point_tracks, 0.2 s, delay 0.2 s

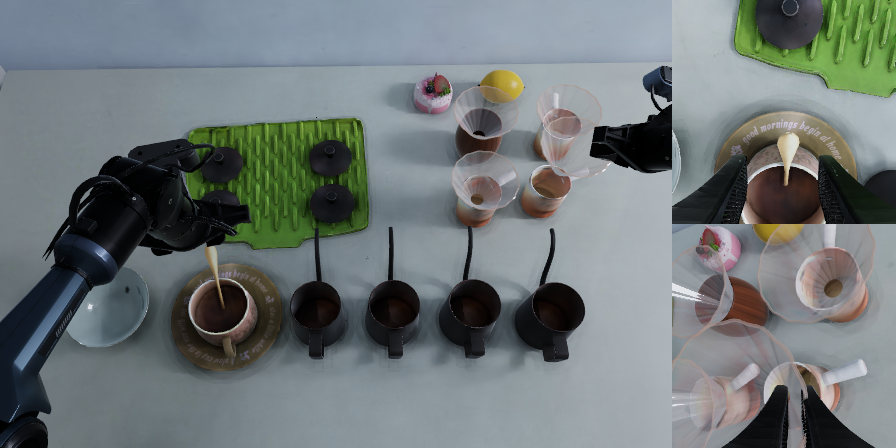R 376 -105 819, -37 -8 93, 91 17 38, 7. L -187 17 783, 0 23 97, 98 -18 4, 40. Camera 862, -4 -44 -90
0: (681.9, 145.4, 0.708)
1: (596.4, 147.2, 0.814)
2: (610.5, 151.4, 0.824)
10: (172.3, 215.1, 0.666)
11: (219.0, 232.7, 0.784)
12: (174.4, 241.0, 0.781)

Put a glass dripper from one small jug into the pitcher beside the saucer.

0: (666.5, 165.5, 0.667)
1: (580.3, 165.1, 0.774)
2: (591.4, 168.2, 0.781)
